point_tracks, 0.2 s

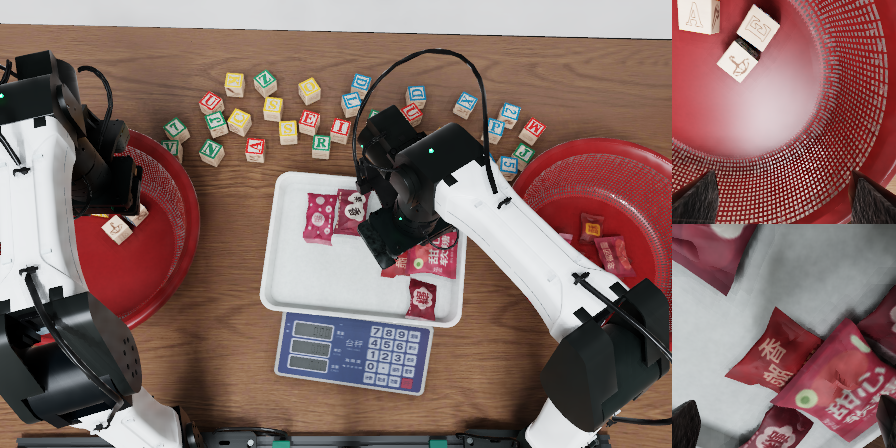R 98 23 815, -3 36 93, 86 -47 21, 84. L -303 -22 773, -3 35 93, 100 0 4, 62. Camera 913, 4 -35 -94
0: (418.3, 207.7, 0.703)
1: (373.7, 257.8, 0.804)
2: (434.6, 223.1, 0.826)
10: (77.4, 168.2, 0.661)
11: (142.6, 207.9, 0.775)
12: (81.0, 207.6, 0.772)

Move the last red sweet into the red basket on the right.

0: (417.7, 215.1, 0.708)
1: (385.5, 275.6, 0.804)
2: (422.6, 217.5, 0.837)
10: (77.4, 168.1, 0.661)
11: (142.6, 207.7, 0.775)
12: (81.1, 207.5, 0.772)
